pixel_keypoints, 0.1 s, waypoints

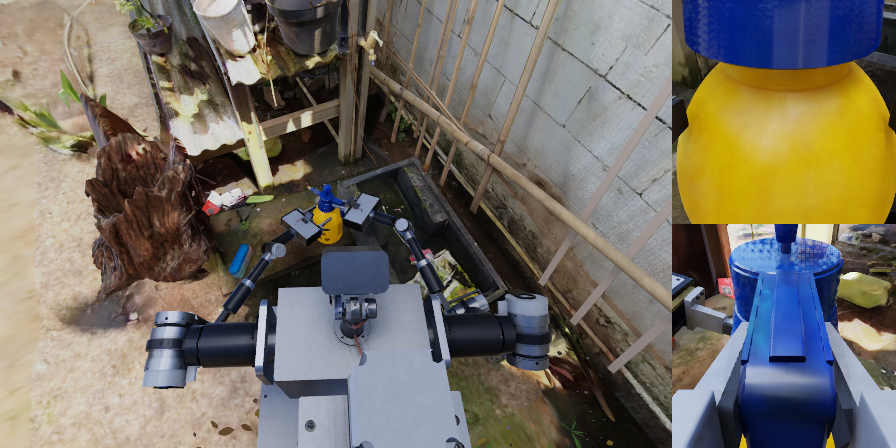R 4 -84 1445, -81 -30 50, 54 -71 45, 21. L -62 -44 1508, 66 -47 58, 73 58 -36, 82. Camera 1450, 0 -53 -85

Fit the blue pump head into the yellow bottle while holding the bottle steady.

R526482500499472504503467497
